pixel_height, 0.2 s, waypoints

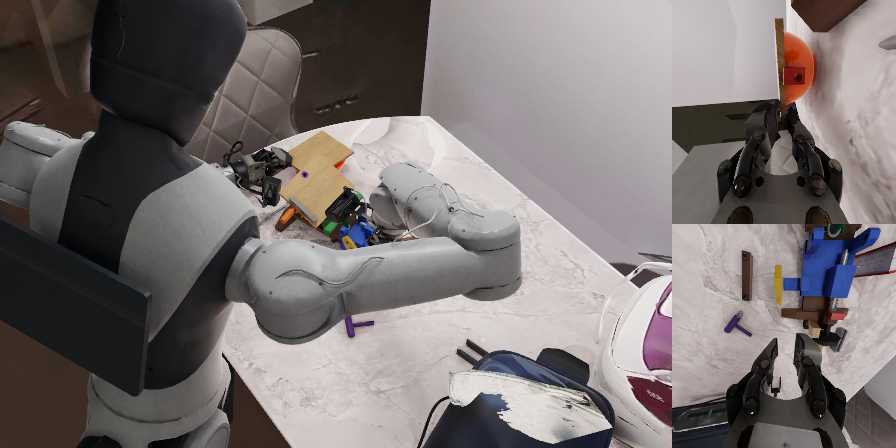R 90 1271 1139, -12 96 26, 60 -14 79, 23. L -118 1340 1500, 86 10 50, -9 99 -5, 8. Camera 1398, 0 72 69, 100 0 0

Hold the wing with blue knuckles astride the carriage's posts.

R380253127499501501501 L287159061500500500492
